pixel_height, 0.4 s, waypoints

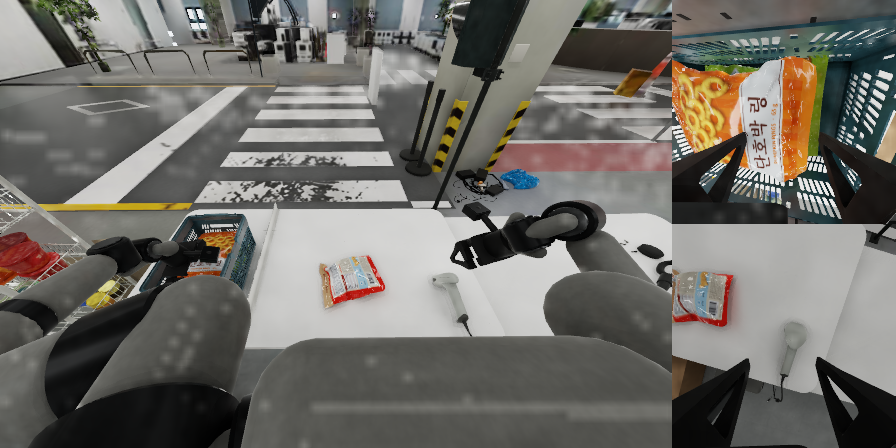R 344 452 339, -14 91 39, 95 1 31, 79. L -417 566 365, 12 98 18, 6 18 -98, 88. Base. Camera 674, 0 71 71, 100 0 0

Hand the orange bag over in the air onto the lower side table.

R467255221501500499501 L204270096517500500501 B500500500
